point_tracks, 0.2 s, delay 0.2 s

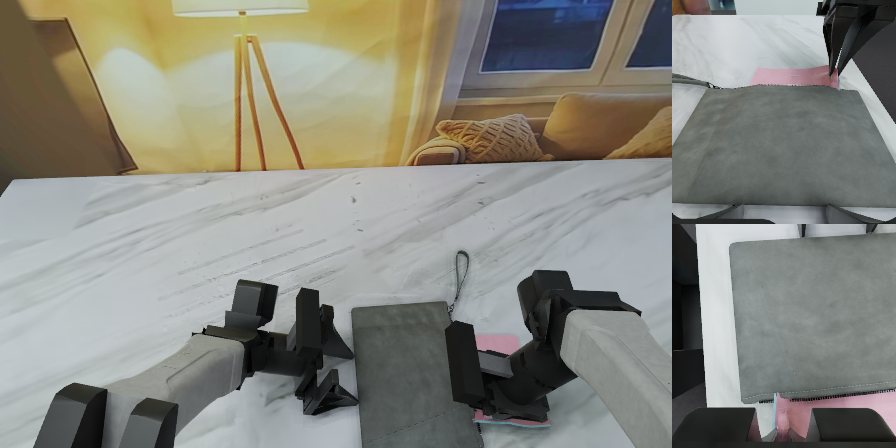R 230 264 661, -36 62 70, 5 -73 68, 7. L 19 239 734, 93 21 29, 7 70 -71, 74. Camera 696, -2 -71 -70
0: (560.8, 379.8, 0.577)
1: (502.9, 423.3, 0.651)
2: (499.3, 403.8, 0.670)
10: (272.9, 369.1, 0.698)
11: (351.0, 407.9, 0.700)
12: (345.9, 351.4, 0.767)

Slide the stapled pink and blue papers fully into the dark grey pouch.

0: (555.5, 382.4, 0.592)
1: (496.7, 424.1, 0.665)
2: (494.0, 410.0, 0.679)
10: (274.4, 376.6, 0.703)
11: (351.7, 416.0, 0.705)
12: (346.5, 359.4, 0.773)
